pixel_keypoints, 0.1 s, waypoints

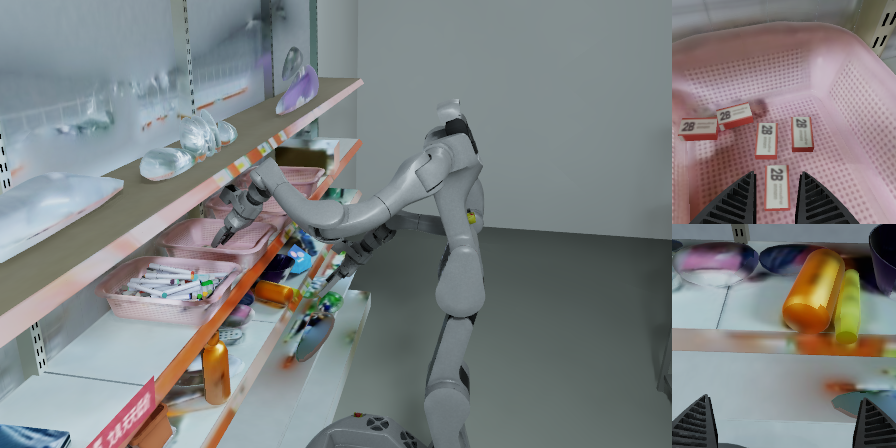R -43 247 2334, -64 67 38, 19 -34 92, 119. L -390 63 1993, -56 59 58, 52 -29 80, 35. Base. Camera 803, 0 -94 -34

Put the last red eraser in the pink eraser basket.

R509565501485606500493583500 L417483472404503477390512473 B500500500
